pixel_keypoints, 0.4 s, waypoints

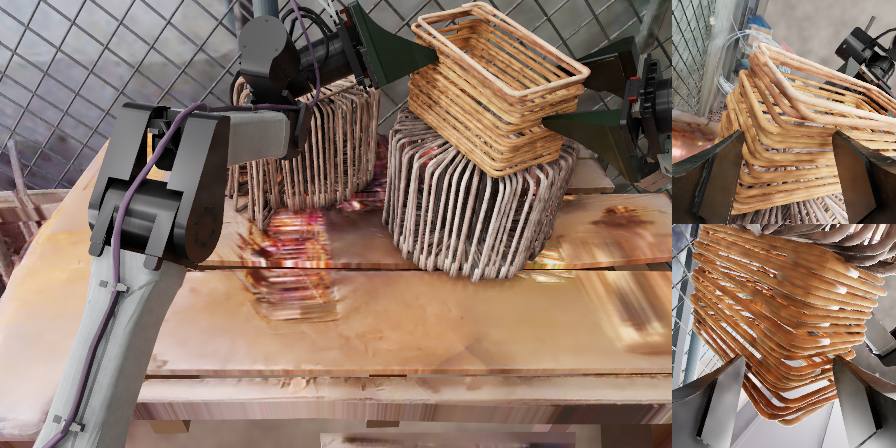R 254 -141 564, -74 1 67, -36 84 -41, 73. L 108 -220 642, 93 -36 -13, 1 37 -93, 71. Camera 559, -2 -73 -68

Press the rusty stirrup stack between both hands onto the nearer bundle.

R847280518730263519714364508 L502313513594270500582258517
